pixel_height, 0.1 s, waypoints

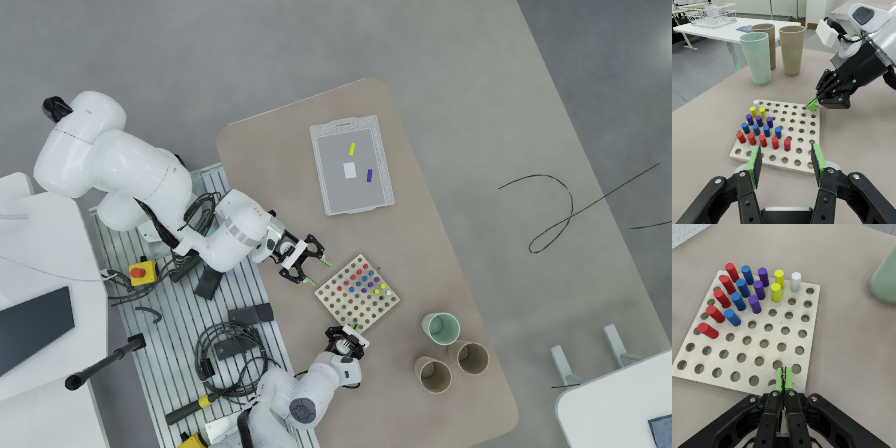R 54 1397 -123, 39 77 51, 79 0 -62, 2. L -43 1305 39, 72 42 -55, -61 0 -79, 62. Camera 1437, 0 99 14, 100 0 0

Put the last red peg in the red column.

R352332062499500499538 L318272151501500500526
